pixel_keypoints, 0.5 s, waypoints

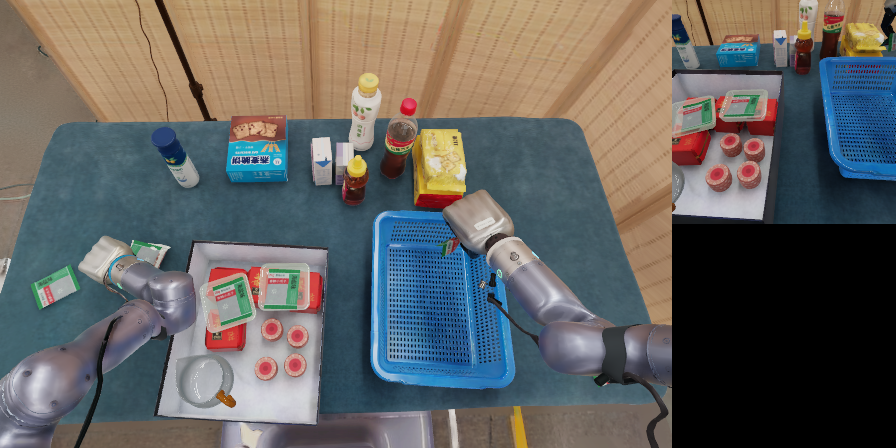R 231 30 715, -9 47 88, -43 -81 39, 6, tips -13 93 103, -34 109 130, -34 80 85, -48 80 71, -62 79 58. L -422 82 829, 11 20 97, -87 -45 19, 75, tips -5 78 133, 8 141 142, 19 78 94, 34 77 79, 51 79 68. Camera 831, 2 -42 -91

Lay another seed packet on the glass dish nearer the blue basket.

R532493461529547470519539462t500500500i500500500 L263547500284541501322574499t500500500i500500500m500500500
